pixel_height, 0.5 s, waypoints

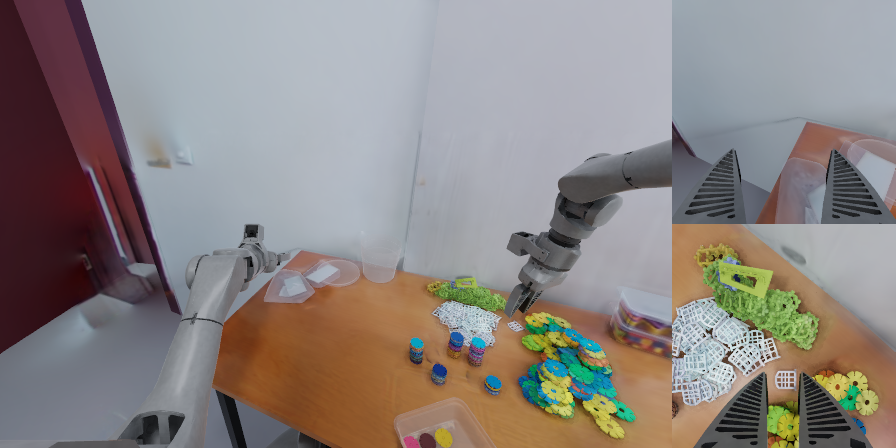R 489 527 566, -5 99 15, 94 0 34, 42. L -216 467 747, -2 47 88, 100 1 2, 119. Base. Camera 584, 0 43 90, 100 0 0

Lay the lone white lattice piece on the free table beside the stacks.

R518314043499501499501 L269256117 B500500500
